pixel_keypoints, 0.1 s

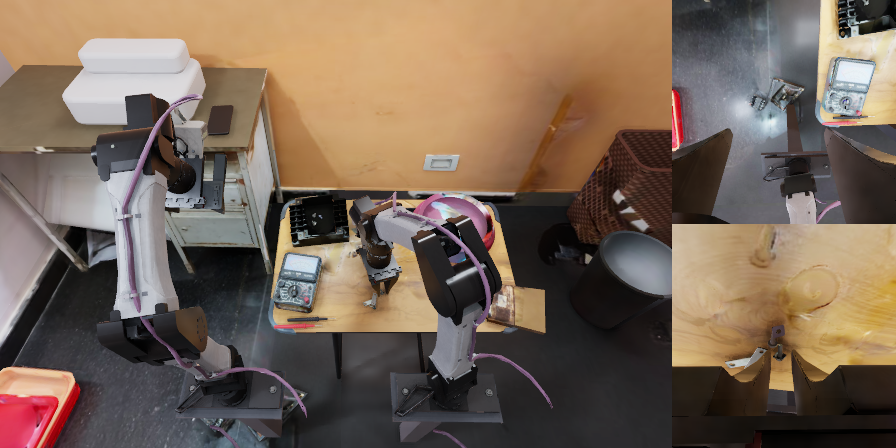R 113 162 966, 4 58 81, 96 -25 13, 19. L -266 -35 754, 5 10 99, 100 3 -5, 87. Camera 905, -3 -57 -82

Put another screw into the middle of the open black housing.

R548560500540598501552592500 L335457500391474500338472500
